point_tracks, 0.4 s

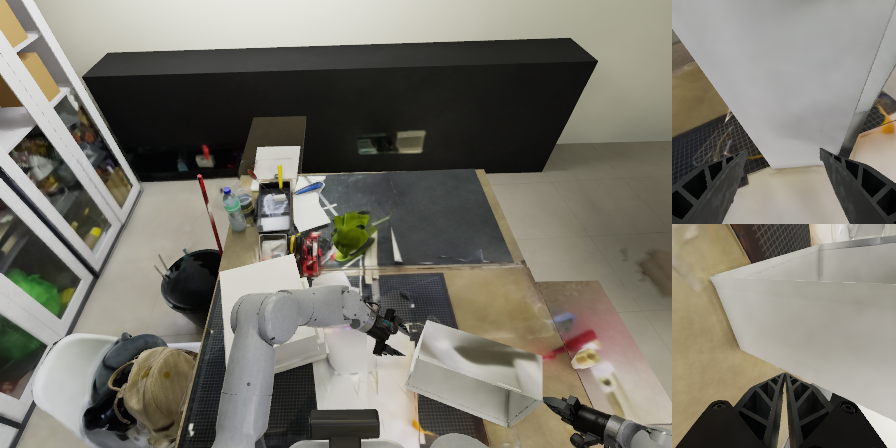R 564 476 951, -52 -8 85, -50 -78 -37, 0. L 207 367 1068, 77 55 34, -36 80 -48, 60. Camera 1174, -3 -68 -74
0: (595.3, 424.8, 0.849)
1: (545.4, 402.1, 0.955)
2: (543.4, 397.7, 0.947)
10: (375.3, 327.1, 1.028)
11: (400.6, 357.6, 1.049)
12: (407.5, 332.3, 1.087)

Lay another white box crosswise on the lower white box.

0: (594.3, 419.6, 0.858)
1: (545.0, 398.8, 0.964)
2: (542.8, 394.4, 0.957)
10: (375.2, 327.1, 1.028)
11: (400.6, 357.5, 1.049)
12: (407.5, 332.4, 1.087)
